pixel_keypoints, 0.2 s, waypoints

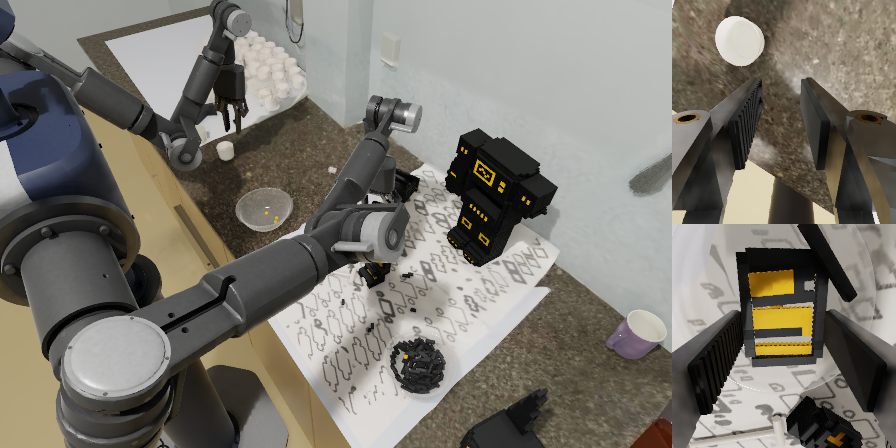R 107 -28 1174, 8 61 79, 92 26 -30, 52. L -302 -283 1320, -8 68 73, 97 23 -11, 26. Camera 933, 0 -67 -74

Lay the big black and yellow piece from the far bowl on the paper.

R540433491530475491553485493 L394302500406359499390353500
